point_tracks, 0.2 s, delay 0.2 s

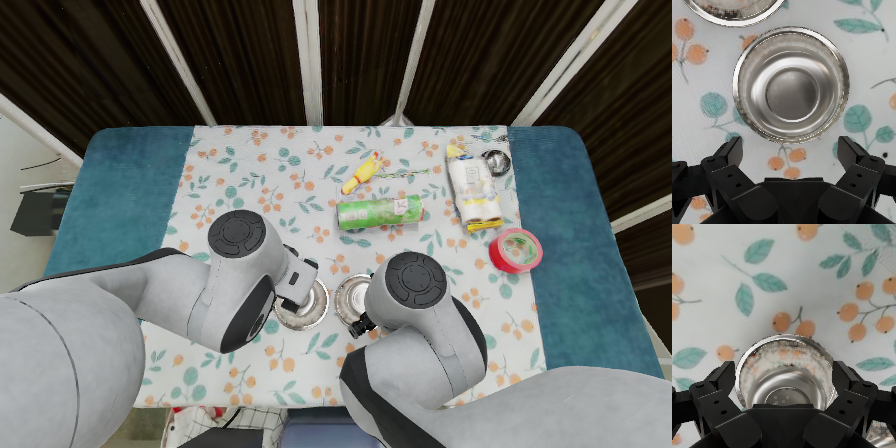R 89 188 662, 0 38 92, -82 53 -22, 85. L -120 137 688, 0 39 92, -41 84 -35, 85. Camera 743, 0 -39 -92
0: (387.3, 305.7, 0.552)
1: (397.9, 299.5, 0.674)
2: (358.2, 329.3, 0.651)
10: (270.0, 273.8, 0.577)
11: (268.7, 309.9, 0.669)
12: (291.7, 265.8, 0.706)

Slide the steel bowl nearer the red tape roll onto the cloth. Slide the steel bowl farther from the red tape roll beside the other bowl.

0: (401.8, 307.6, 0.468)
1: (410.7, 300.4, 0.590)
2: (365.7, 334.7, 0.566)
10: (250.0, 257.2, 0.500)
11: (251.5, 300.8, 0.591)
12: (278.6, 251.9, 0.629)
